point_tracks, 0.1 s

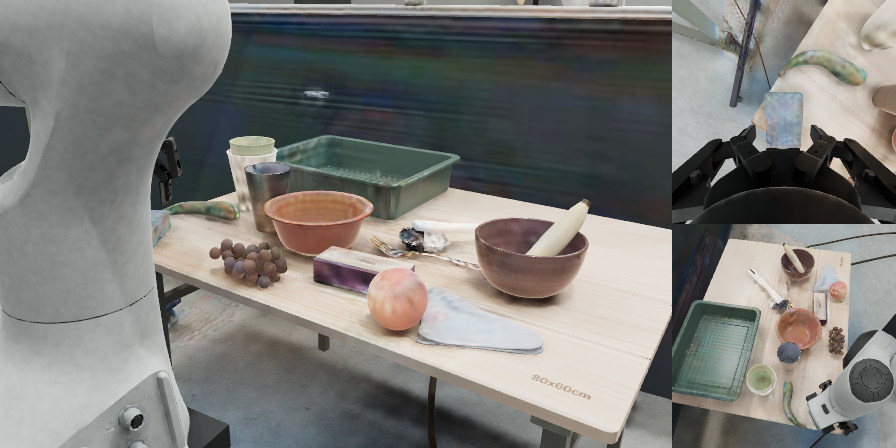R -317 -40 961, -1 94 34, 100 2 -2, 85. Camera 363, 0 -94 -35
0: (127.8, 123.7, 0.920)
1: (103.3, 198.5, 0.962)
2: (169.0, 199.5, 0.960)

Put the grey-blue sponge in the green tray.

0: (129.0, 132.9, 0.924)
1: (104.7, 207.1, 0.966)
2: (170.1, 208.0, 0.964)
